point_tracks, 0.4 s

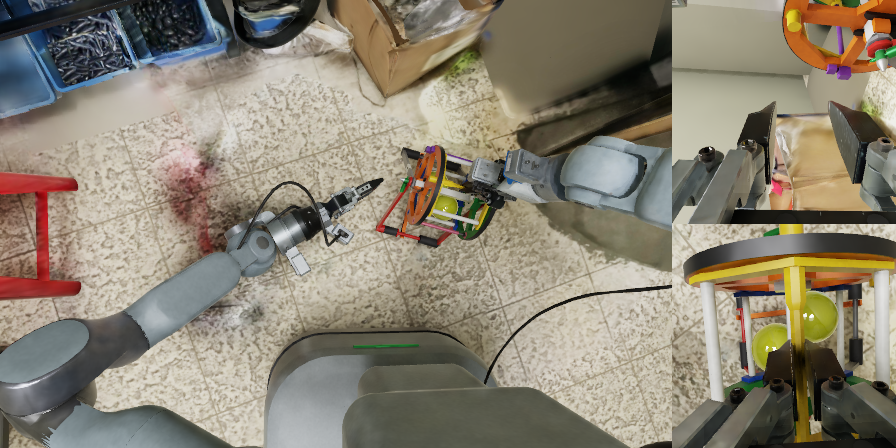R 276 -78 806, -33 -2 94, 26 -96 7, 8. L 86 -85 785, 86 -48 18, -11 16 98, 34. Camera 1105, 9 -5 -100
0: (505.9, 183.8, 0.693)
1: (462.0, 194.3, 0.805)
2: (465.0, 181.9, 0.807)
10: (327.6, 210.8, 0.764)
11: (374.1, 187.2, 0.812)
12: (379.7, 180.3, 0.759)

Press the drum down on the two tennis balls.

0: (496.4, 192.5, 0.707)
1: (457.7, 191.2, 0.821)
2: (460.4, 182.4, 0.819)
10: (327.6, 210.8, 0.764)
11: (374.1, 187.2, 0.812)
12: (379.8, 180.3, 0.759)
